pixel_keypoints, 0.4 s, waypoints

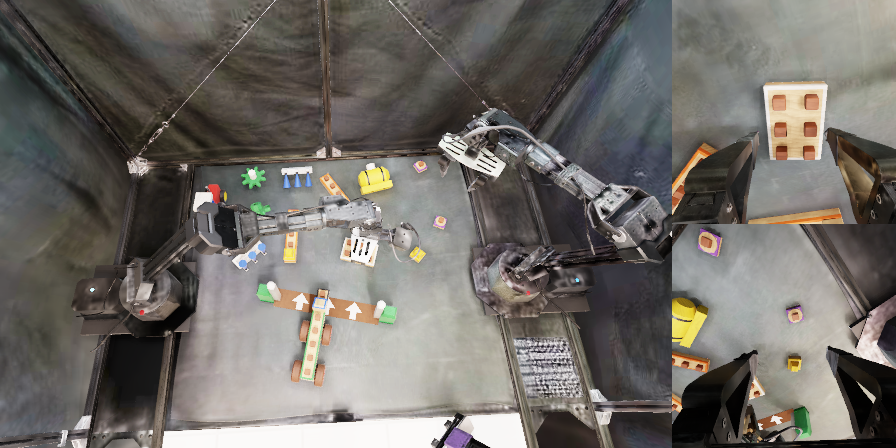R 304 -110 970, -1 42 91, 81 54 -24, 64. L 72 61 1057, 4 41 91, -24 89 -39, 64. Camera 1033, 0 -42 -91

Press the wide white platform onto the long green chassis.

R637392500605421501637448499 L526511516520561512527514516
